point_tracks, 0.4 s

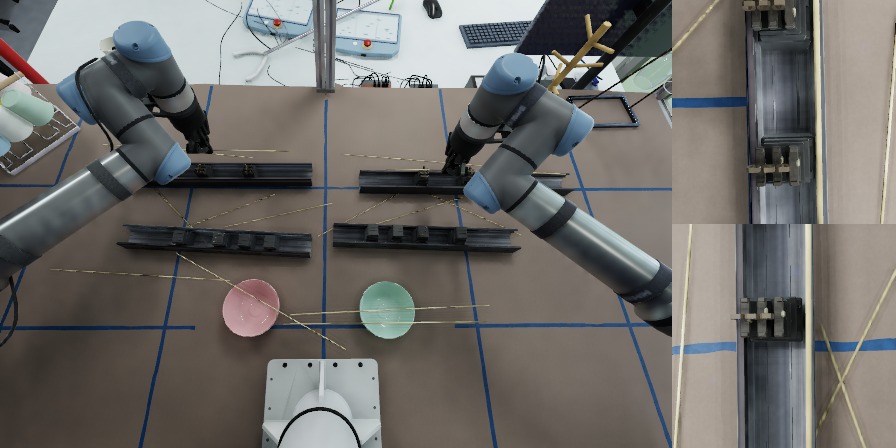R 295 -144 797, -2 37 93, -2 93 -37, 2. L -342 -199 800, -3 37 93, 0 -93 37, 3. Camera 808, 2 -37 -93
0: (466.4, 141.8, 0.686)
1: (446.7, 166.3, 0.801)
2: (447.7, 173.6, 0.793)
10: (188.3, 118.2, 0.689)
11: (208.3, 145.9, 0.804)
12: (207.0, 153.0, 0.796)

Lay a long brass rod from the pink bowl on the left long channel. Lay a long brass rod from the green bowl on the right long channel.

0: (462.8, 143.8, 0.697)
1: (444.0, 168.0, 0.813)
2: (444.9, 174.5, 0.805)
10: (189.9, 122.9, 0.699)
11: (209.3, 149.9, 0.815)
12: (208.2, 156.2, 0.807)
